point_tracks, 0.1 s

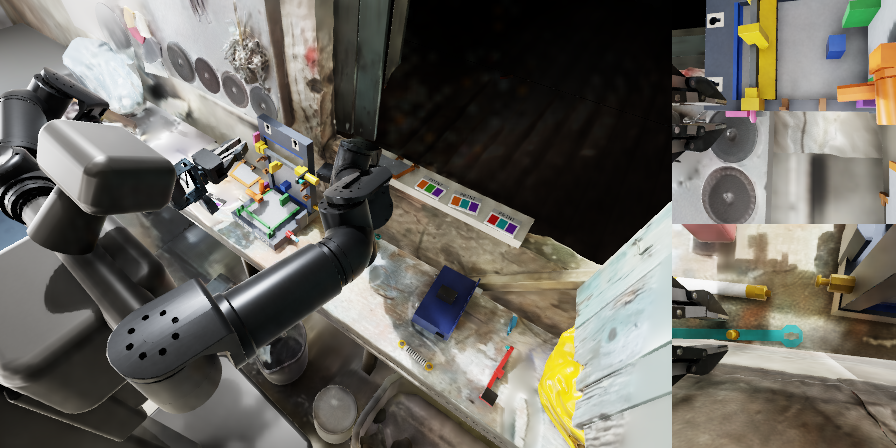R 63 0 1043, 0 64 77, 55 -64 54, 27. L -255 -207 954, 66 -62 43, -75 -50 42, 20. Camera 824, 0 -64 -77
0: (360.3, 195.0, 0.951)
1: (353.8, 229.2, 1.031)
2: (362.1, 218.8, 1.056)
10: (202.7, 171.2, 0.903)
11: (234.8, 142.7, 0.963)
12: (244.5, 148.9, 0.946)

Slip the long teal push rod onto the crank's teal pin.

0: (360.4, 195.4, 0.953)
1: (353.8, 229.3, 1.033)
2: (361.9, 219.0, 1.058)
10: (202.7, 171.2, 0.903)
11: (234.7, 142.6, 0.963)
12: (244.6, 148.9, 0.946)
